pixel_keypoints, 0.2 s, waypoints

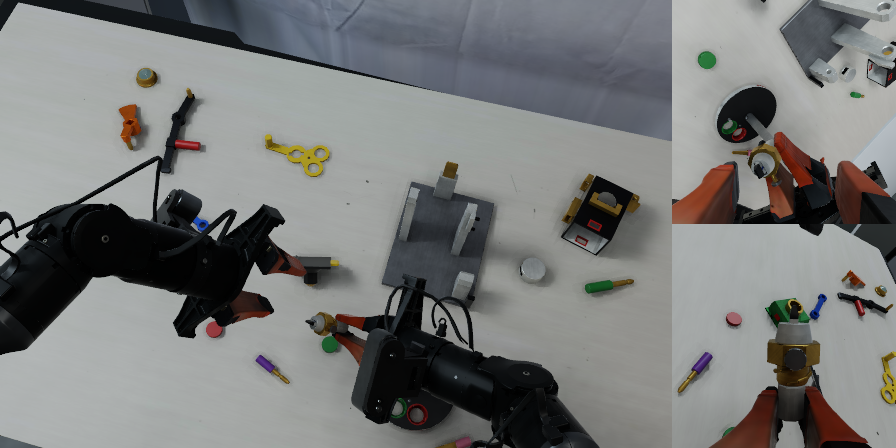R 13 122 750, -74 -21 63, 26 -97 -2, 13. L -65 66 696, 64 24 73, 61 -74 -29, 52. Camera 895, 0 -42 -91

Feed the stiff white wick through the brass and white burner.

R599730506507704498512667500 L351558500461552499420627501
